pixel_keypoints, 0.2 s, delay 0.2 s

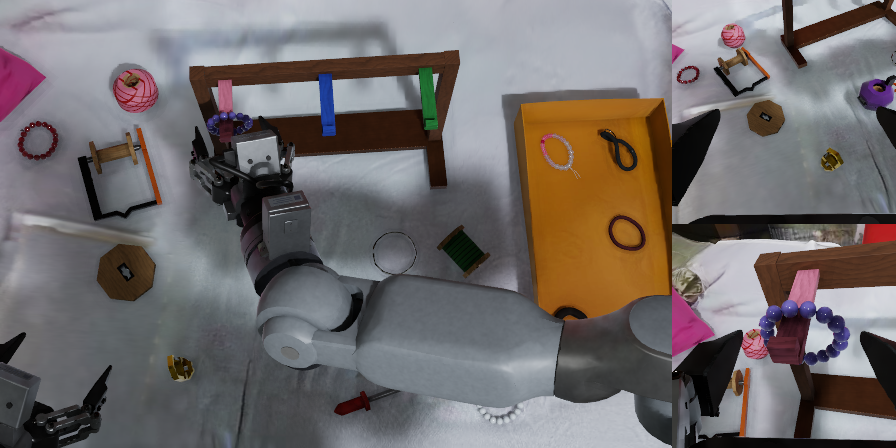R -127 -116 1090, -33 -70 63, 94 -19 28, 77. L -282 133 958, 27 -56 78, 94 34 -7, 98. Camera 1229, 0 -32 -95

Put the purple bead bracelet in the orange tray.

R420449503370354509416343499
